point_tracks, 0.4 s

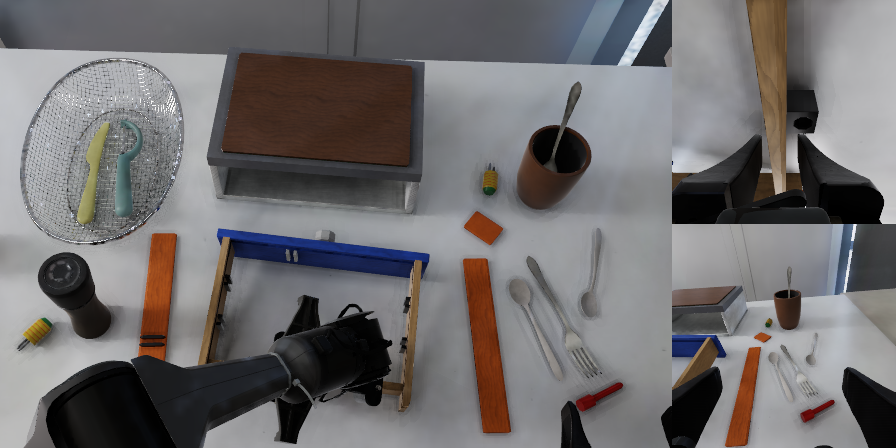R 285 194 695, -2 -73 69, 99 7 10, 100. L -72 184 855, -42 28 86, -14 92 -37, 30. Camera 861, 3 -48 -87
0: (662.6, 544.7, 0.612)
1: (564.0, 416.7, 0.689)
2: (678.7, 421.7, 0.701)
10: (315.3, 363.2, 0.751)
11: (273.4, 394.6, 0.846)
12: (280.6, 353.7, 0.864)

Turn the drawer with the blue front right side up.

10: (311.3, 363.1, 0.755)
11: (272.8, 382.9, 0.855)
12: (275.5, 366.7, 0.862)
